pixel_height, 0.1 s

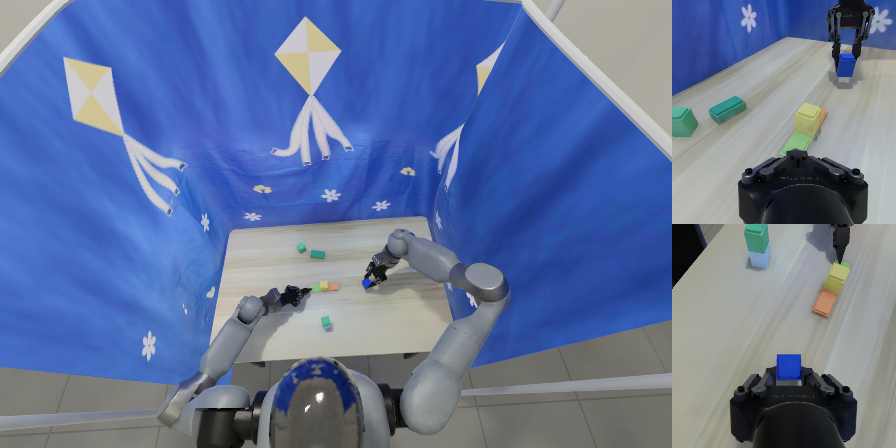R 138 1276 434, -35 91 -20, -49 0 87, 31. L -104 1307 418, 69 56 46, 54 1 -84, 0. Camera 1328, 0 87 50, 100 0 0

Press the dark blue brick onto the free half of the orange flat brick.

R352284053500527502469 L311291014498500501500
